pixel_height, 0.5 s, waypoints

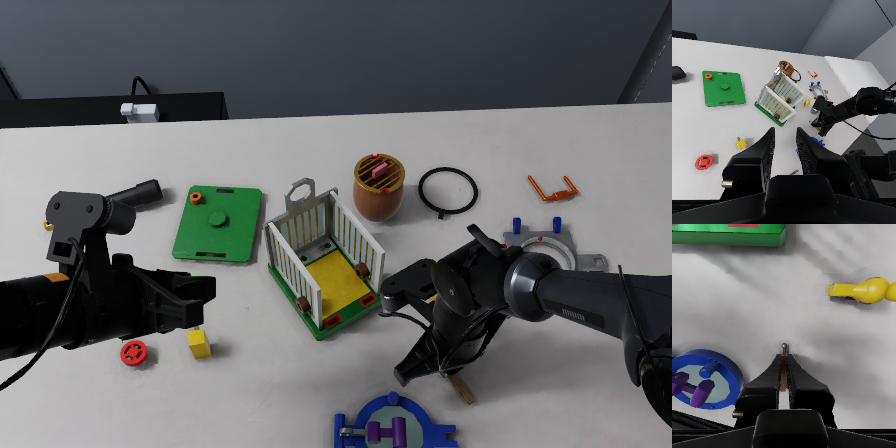R 139 703 290, 1 100 -1, 84 0 54, 7. L -142 496 285, 56 63 55, 83 -41 -38, 27. Camera 719, 0 81 59, 100 0 0

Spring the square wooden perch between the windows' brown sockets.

R450342058504503503493 L260308187528507516499
